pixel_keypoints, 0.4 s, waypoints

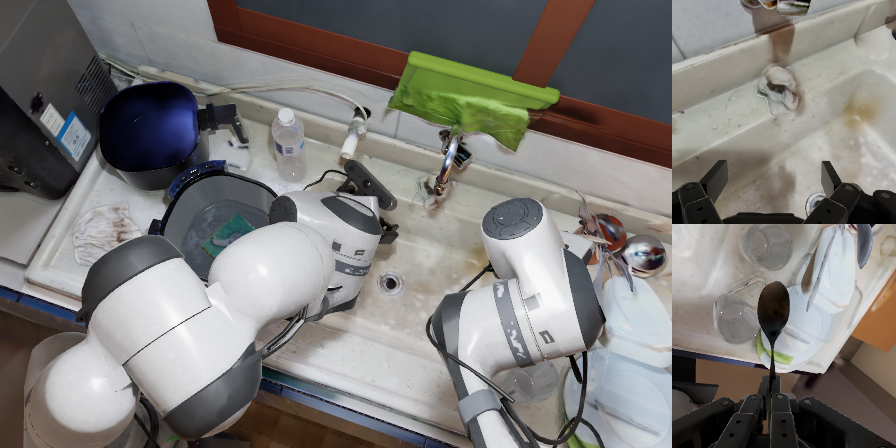R 358 190 876, 46 56 68, 88 -34 -32, 6. L 97 -22 1196, 53 -3 85, 62 70 -36, 86. Camera 1193, 0 -37 -93

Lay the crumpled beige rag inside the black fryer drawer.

R724641488735696485749690487 L539487537582500536552452528
